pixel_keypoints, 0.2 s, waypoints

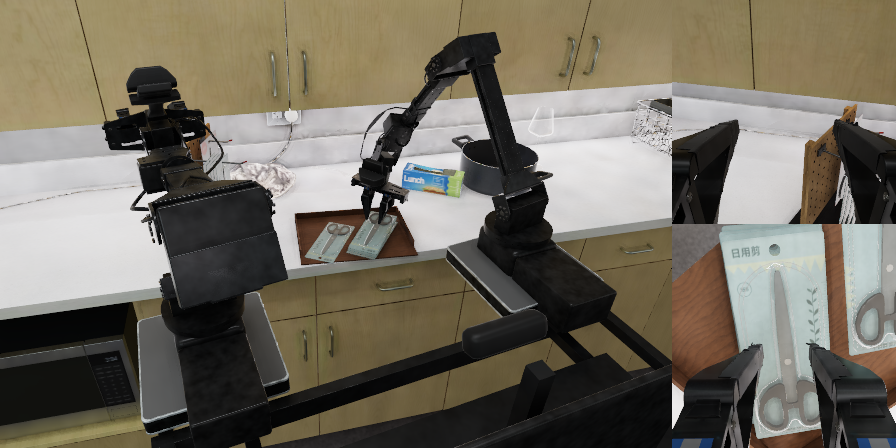R 101 -17 1301, -17 87 46, -88 -35 32, 31. L -327 -194 847, -43 -51 74, 90 -22 37, 65. Camera 747, 0 -85 -53

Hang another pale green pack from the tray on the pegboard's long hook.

R546437502549502503529493505 L325374500
